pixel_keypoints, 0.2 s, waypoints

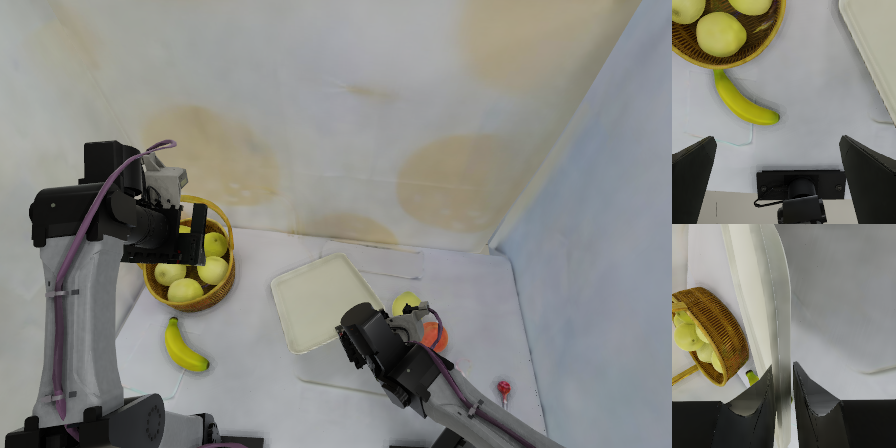R 15 219 733, -20 -9 97, 35 92 16, 10. L -283 59 634, 4 16 99, 100 4 -4, 87. Camera 850, -1 -62 -78

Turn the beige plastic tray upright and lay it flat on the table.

R524725535505680530509693527 L303541500
